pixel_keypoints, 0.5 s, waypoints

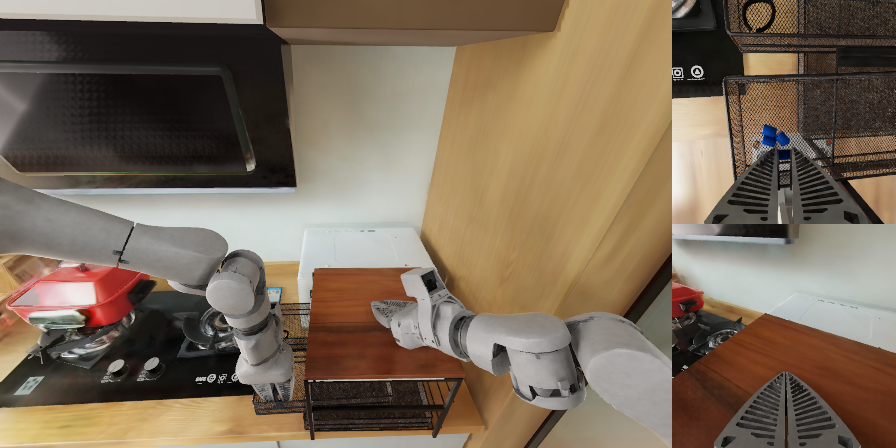R 90 187 612, -42 11 90, 86 -26 44, 0. L -118 379 581, 10 88 47, 99 -9 -4, 15. Base. Camera 747, 1 -87 -50

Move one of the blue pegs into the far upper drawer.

R575639499536626499543621499 L430653497448711496439709500 B500500500
